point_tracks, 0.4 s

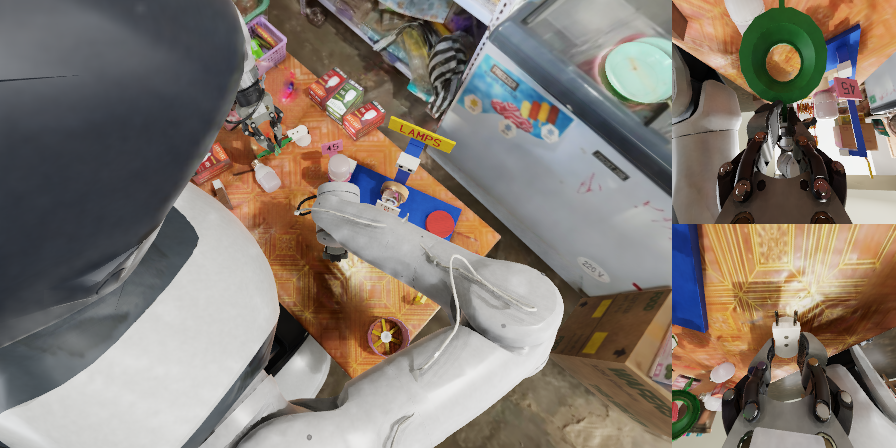R -1 54 867, -1 28 96, 0 96 -28, 33. L -136 -179 817, 31 67 67, 86 -50 11, 6. Camera 925, 1 -28 -96
0: (336.2, 233.6, 0.752)
1: (335.7, 235.7, 0.874)
2: (335.8, 257.1, 0.860)
10: (250.6, 96.1, 0.736)
11: (280.5, 141.8, 0.818)
12: (270.6, 147.3, 0.815)

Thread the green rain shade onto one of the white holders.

0: (335.5, 233.7, 0.768)
1: (335.7, 242.3, 0.886)
2: (335.1, 250.3, 0.881)
10: (248.1, 103.0, 0.720)
11: (282.4, 152.4, 0.779)
12: (274.6, 157.3, 0.775)
